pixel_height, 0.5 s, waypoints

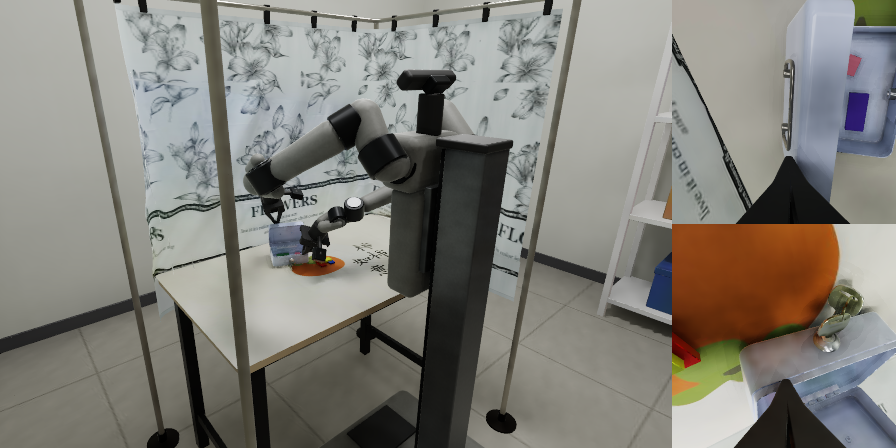R -111 569 1281, -49 82 31, -86 -38 -34, 0. L -210 483 1343, 11 96 25, 30 21 -93, 0. Camera 618, 0 34 94, 100 0 0

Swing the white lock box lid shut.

R305253045499500499500 L277229124498499499500
